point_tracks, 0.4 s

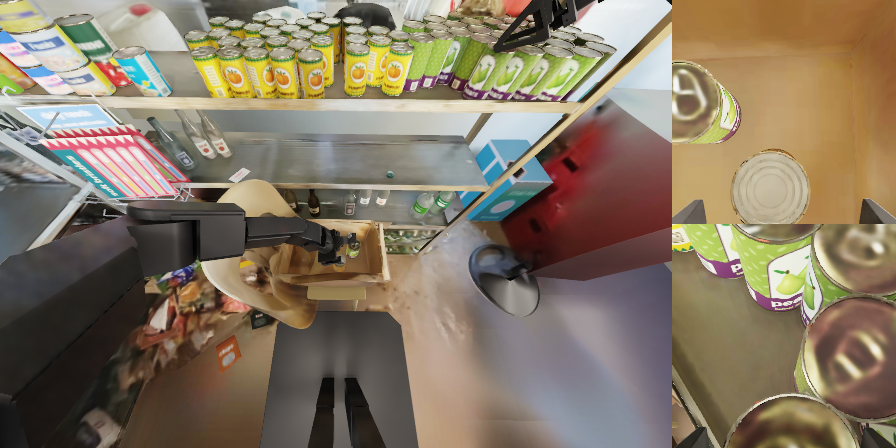R 348 -379 387, -53 6 84, 57 -71 41, 60. L 16 105 665, 52 42 75, 3 86 -50, 61. Base. Camera 246, 1 -49 -87
0: (606.8, -29.4, 0.286)
1: (500.7, 46.2, 0.371)
2: (508.7, 34.4, 0.404)
10: (321.1, 241.9, 0.576)
11: (341.1, 264.8, 0.645)
12: (340.2, 243.3, 0.686)
base: (0.000, 0.000, 0.000)

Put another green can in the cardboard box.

0: (597.4, -24.0, 0.293)
1: (496.4, 52.2, 0.380)
2: (504.8, 40.1, 0.412)
10: (320.9, 235.0, 0.532)
11: (342.5, 260.8, 0.600)
12: (341.5, 237.7, 0.642)
